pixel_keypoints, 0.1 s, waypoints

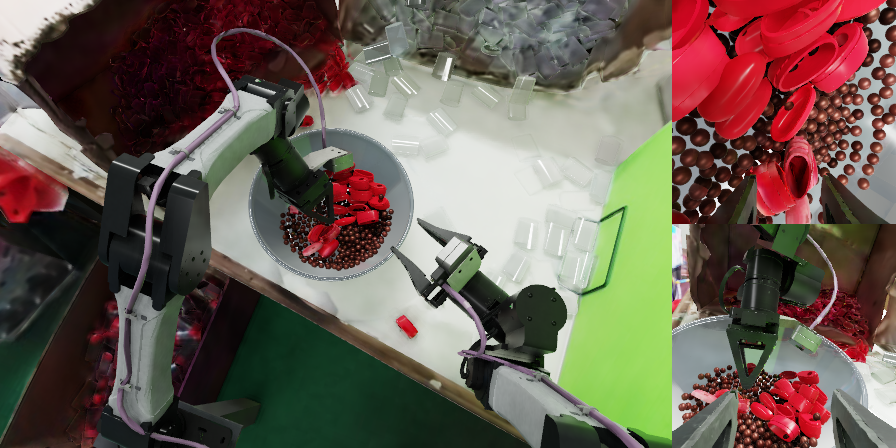R 107 22 613, -72 -65 26, 68 -73 4, 49. L -24 -18 749, 47 64 61, 54 33 -77, 33. Camera 752, -1 -34 -94

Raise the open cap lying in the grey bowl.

R642611500558553500592496500 L457421507503502500486487506
